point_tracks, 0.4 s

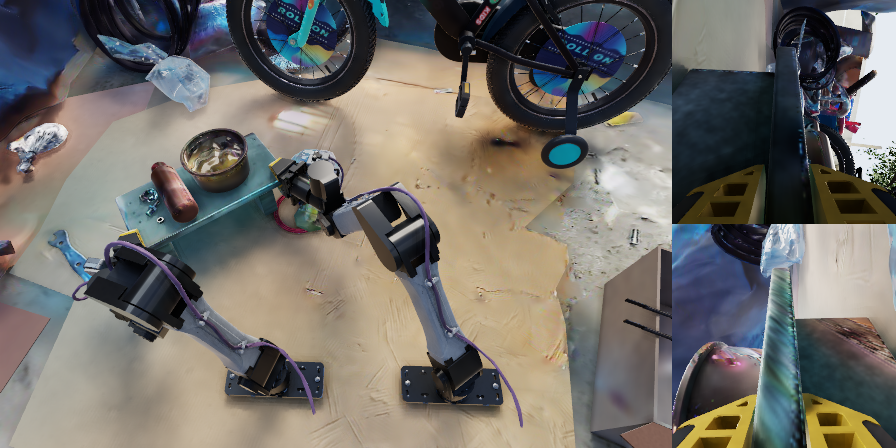R -152 -135 997, -76 -48 43, 7 60 80, 18. L -446 30 899, -23 -78 58, -13 -56 -82, 20. Camera 890, -1 -52 -85
0: (310.4, 191.2, 0.945)
1: (273.3, 164.0, 0.982)
2: (276.2, 174.8, 1.012)
10: (133.4, 284.1, 0.830)
11: (131.6, 232.6, 0.883)
12: (141.2, 242.2, 0.915)

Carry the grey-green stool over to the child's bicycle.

0: (308.6, 172.8, 0.887)
1: (268.6, 142.1, 0.913)
2: (269.7, 147.8, 0.930)
10: (118.1, 271.0, 0.780)
11: (116.7, 215.6, 0.825)
12: (121.2, 220.2, 0.843)
